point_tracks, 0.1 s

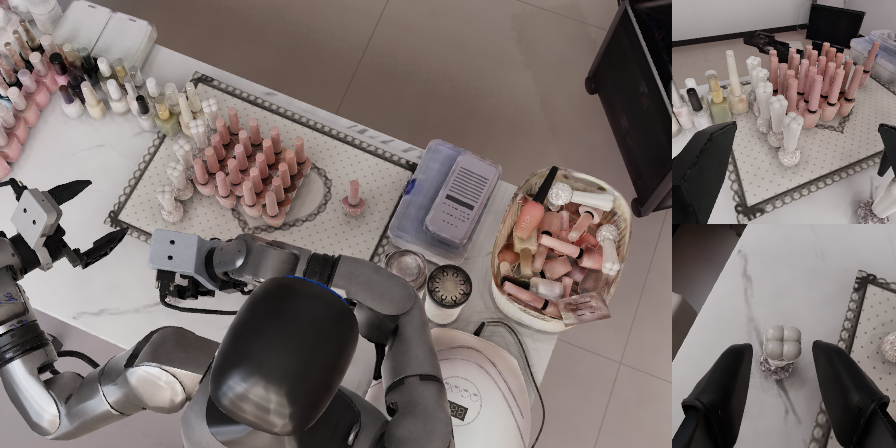R -223 70 1303, -74 17 66, 7 -94 33, 34. L -300 -19 1255, 75 -49 44, 64 70 -32, 82. Camera 1320, 0 -37 -93
0: (228.4, 263.1, 1.225)
1: (166.1, 296.0, 1.294)
2: (171.2, 256.8, 1.312)
10: (18.1, 256.0, 1.202)
11: (124.6, 236.9, 1.239)
12: (79.9, 181.9, 1.271)

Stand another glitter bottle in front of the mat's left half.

0: (240.1, 258.5, 1.203)
1: (176.1, 292.5, 1.272)
2: (181.6, 252.4, 1.291)
10: (18.1, 255.9, 1.202)
11: (124.6, 236.9, 1.238)
12: (79.9, 181.9, 1.271)
